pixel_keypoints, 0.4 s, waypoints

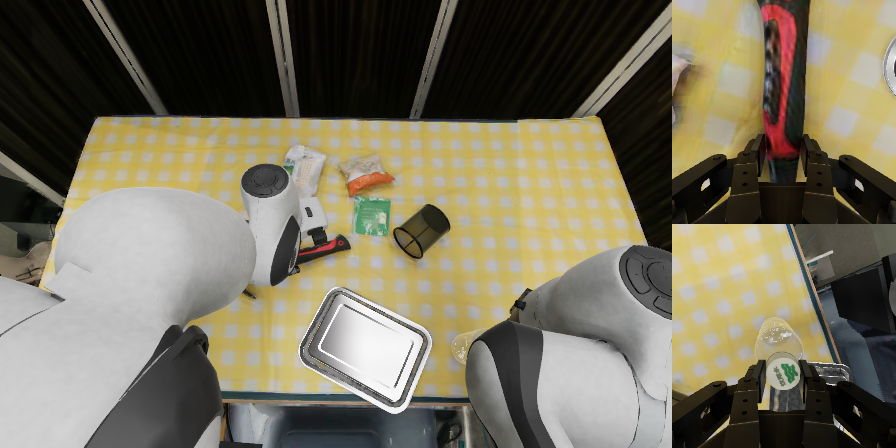R 266 186 606, 0 43 90, -39 83 -39, 29. L -105 76 859, 0 43 90, 34 85 -41, 31. Camera 840, 1 -42 -91

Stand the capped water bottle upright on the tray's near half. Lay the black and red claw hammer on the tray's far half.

R704655500669666491666685509 L473538422477575440476562427
